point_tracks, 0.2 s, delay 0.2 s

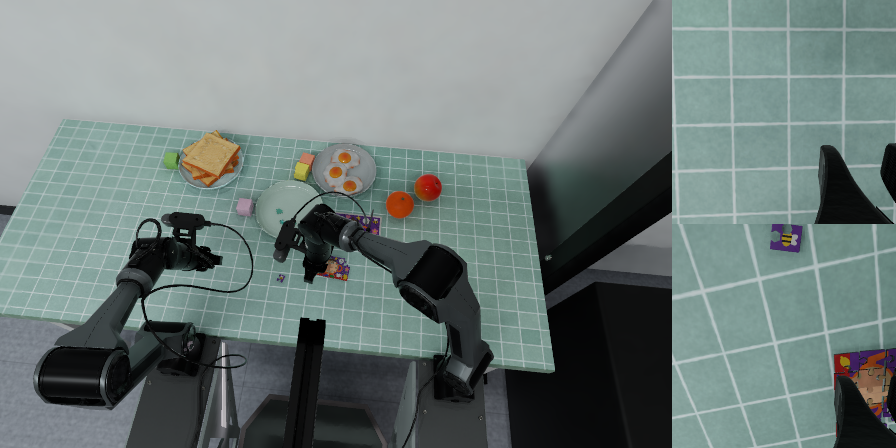R -43 96 992, -4 45 89, 30 -85 44, 24. L -320 81 965, 2 14 99, 99 10 -3, 28. Camera 979, 2 -46 -89
0: (317.8, 243.4, 0.885)
1: (315.1, 271.8, 0.983)
2: (320.8, 255.7, 1.002)
10: (179.5, 255.2, 0.846)
11: (209.6, 259.6, 0.964)
12: (189.7, 257.6, 0.966)

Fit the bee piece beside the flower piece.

0: (289.4, 246.3, 0.891)
1: (288.9, 274.7, 0.988)
2: (296.9, 258.8, 1.007)
10: (179.6, 255.2, 0.846)
11: (209.8, 259.6, 0.964)
12: (189.6, 257.5, 0.965)
